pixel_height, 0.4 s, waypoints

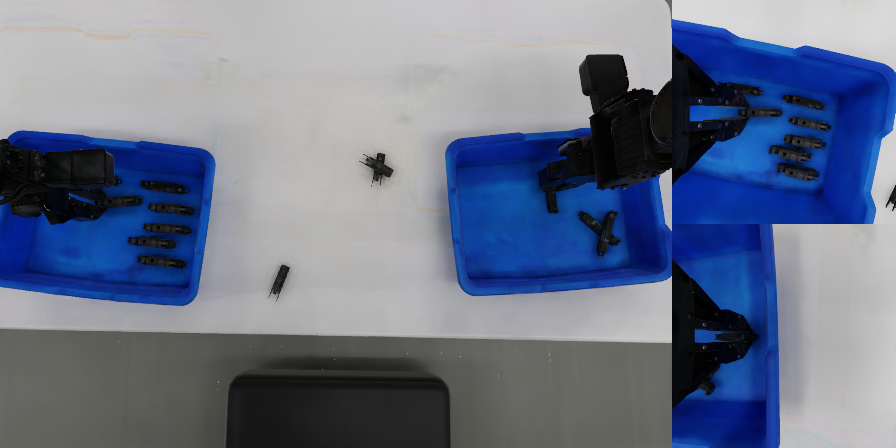R 351 834 189, 0 100 -1, 100 0 3, 14. L -382 831 155, 12 99 1, 8 0 -100, 14. Camera 851, 0 99 14, 100 0 0

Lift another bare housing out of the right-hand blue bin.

R553183017500500500486 L097203019500500503513
